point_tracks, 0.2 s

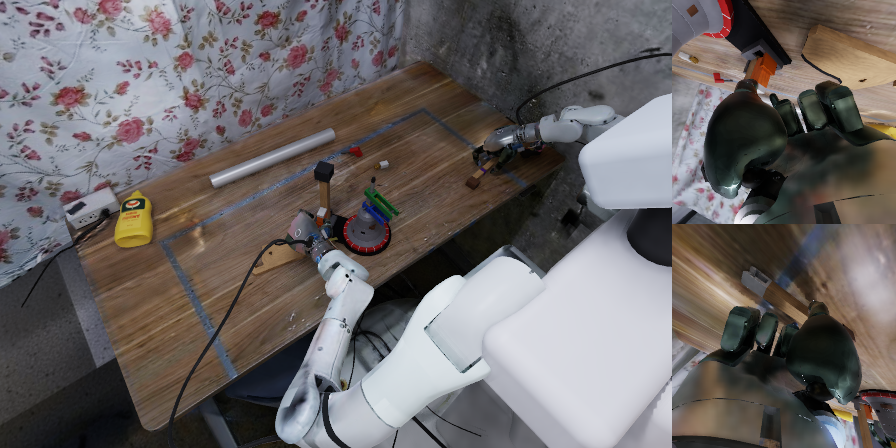R 497 -188 1350, -19 71 68, 69 59 -42, 37, tips 41 -133 244, 41 -183 245, 37 -138 147, 59 -137 142, 72 -143 123. L -50 -14 1143, 25 -13 96, -93 -29 20, 28, tips -33 152 231, -31 190 229, -9 153 138, 12 156 132, 27 165 118. Camera 1002, 0 -59 -81
0: (503.4, 136.1, 1.269)
1: (479.2, 162.6, 1.362)
2: (493.9, 171.8, 1.338)
3: (0.041, -0.133, 0.244)
4: (0.041, -0.183, 0.245)
5: (0.037, -0.138, 0.147)
6: (0.059, -0.137, 0.142)
7: (0.072, -0.143, 0.123)
10: (304.2, 225.0, 1.028)
11: (310.3, 216.6, 1.148)
12: (326.3, 221.6, 1.138)
13: (-0.033, 0.152, 0.231)
14: (-0.031, 0.190, 0.229)
15: (-0.009, 0.153, 0.138)
16: (0.012, 0.156, 0.132)
17: (0.027, 0.165, 0.118)

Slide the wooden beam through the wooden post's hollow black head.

0: (502.2, 138.7, 1.276)
1: (478.4, 165.1, 1.369)
2: (492.6, 174.0, 1.346)
10: (304.2, 225.0, 1.028)
11: (309.9, 216.5, 1.148)
12: (326.8, 221.8, 1.138)
13: (-0.032, 0.152, 0.230)
